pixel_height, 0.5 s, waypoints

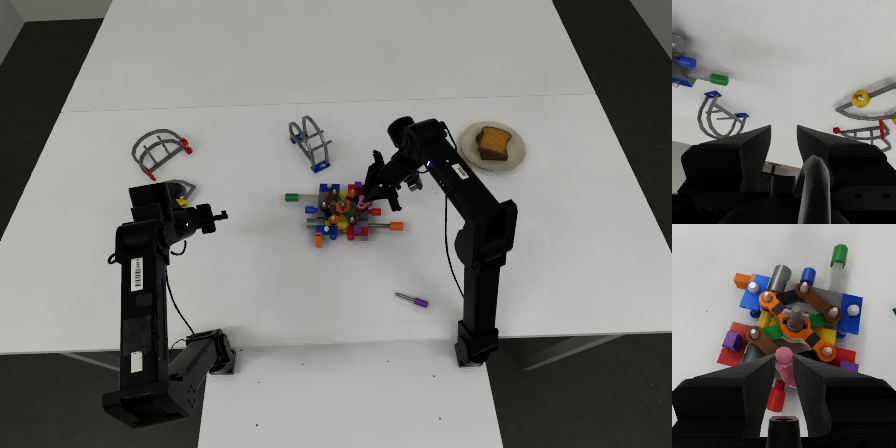R 54 808 527, -62 77 -14, -21 1 98, 15. L -309 734 431, 12 76 64, -98 20 -5, 25. Camera 908, -2 87 49, 100 2 0

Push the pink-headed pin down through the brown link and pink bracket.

R365200088501500501485 L204217174500500500501
